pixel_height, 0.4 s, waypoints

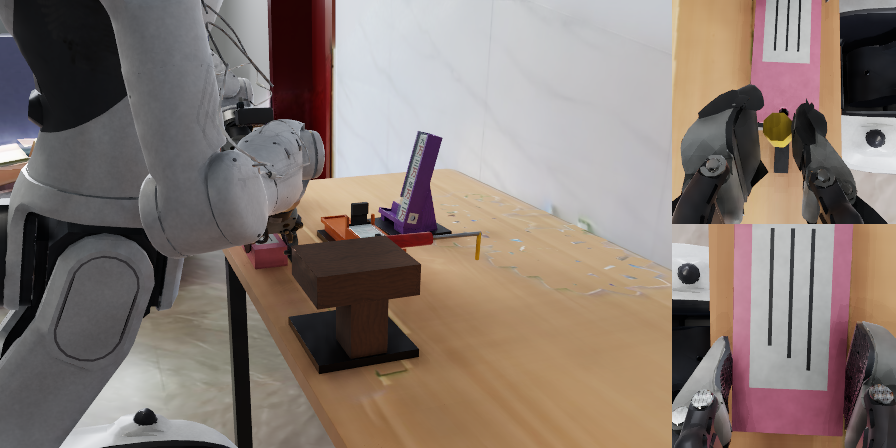R -124 415 1156, -21 78 59, 94 0 34, 64. L -164 345 1284, 27 61 -74, -94 -1 -35, 15. Camera 442, 0 31 95, 100 0 0

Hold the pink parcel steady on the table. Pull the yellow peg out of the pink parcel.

R266246026500500500459 L248184091552497522485
